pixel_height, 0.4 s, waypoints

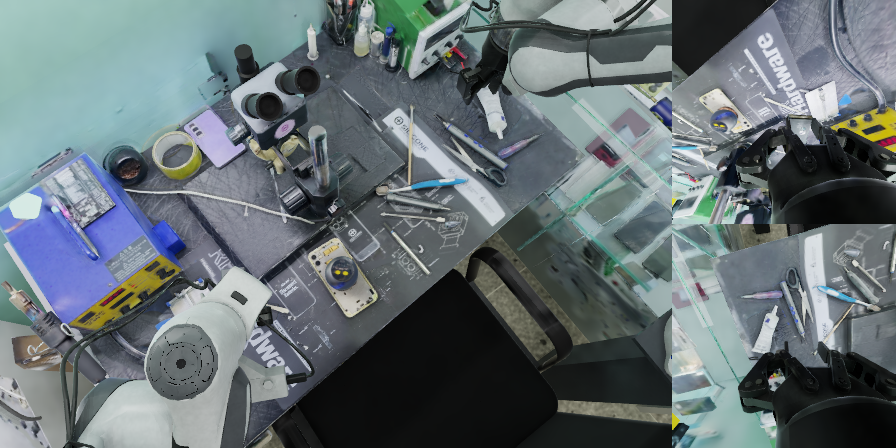R 277 801 535, -5 100 0, -90 -5 -43, 56. L -169 816 115, -6 96 27, -99 -2 -16, 41. Camera 937, 0 95 32, 100 0 0

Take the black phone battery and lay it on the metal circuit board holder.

R501089109499536495501 L200318107506461501460
